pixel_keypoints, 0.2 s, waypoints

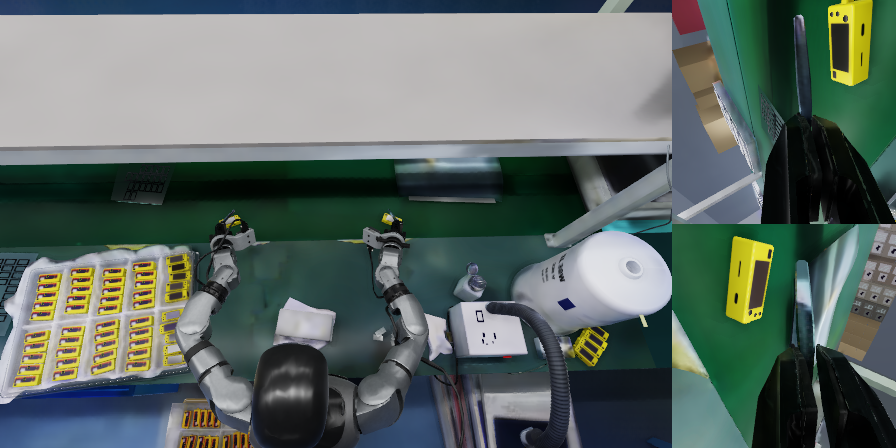R 185 0 1029, 26 -54 80, -1 -83 -55, 8. L -344 7 1012, -33 -52 79, 1 83 55, 4. Camera 1017, 2 -41 -91

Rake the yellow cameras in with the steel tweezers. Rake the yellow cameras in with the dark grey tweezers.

R556535513561505510561497515 L386537512384505509382500514
